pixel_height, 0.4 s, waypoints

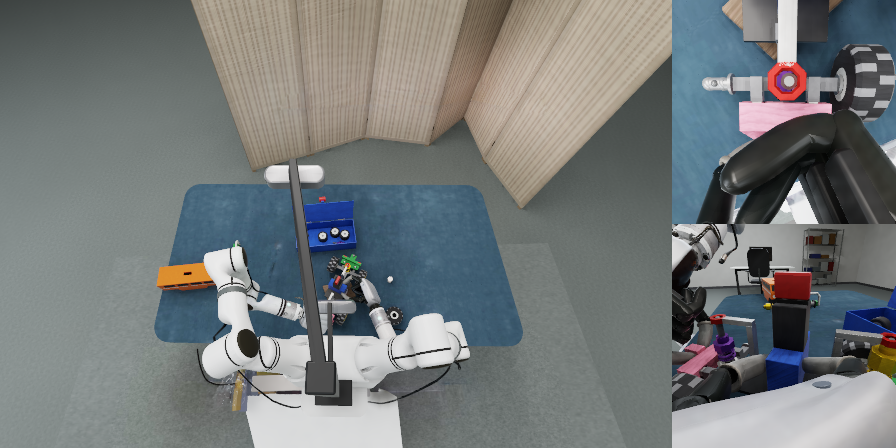R 17 1205 371, -98 13 18, 18 0 98, 31, tips -2 93 127, -16 120 152, -14 79 81, -30 80 71, -46 83 61. L -69 1235 264, 9 98 18, 89 0 -45, 13, tips -2 94 117, 21 110 144, 18 80 81, 34 81 71, 54 79 71. Camera 1288, -1 88 48, 100 1 0

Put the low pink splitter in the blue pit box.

R344289082500500499469t500499501i500500500l500500500 L320322054500501499487r500500500l500500500
